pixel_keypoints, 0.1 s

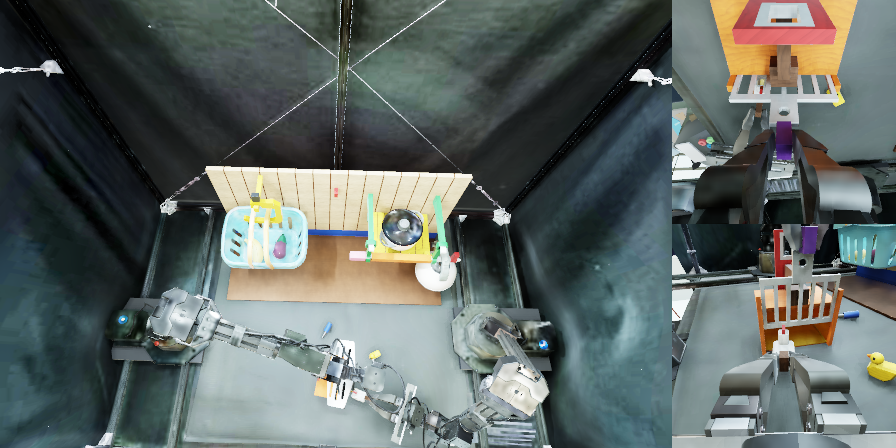R 98 489 1073, -91 -27 30, 38 -82 42, 8. L 40 400 1006, 36 47 81, 18 -89 43, 12. Camera 1228, 2 -44 -90

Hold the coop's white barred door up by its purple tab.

R577789500534767502537756499 L499716481517722479515734484
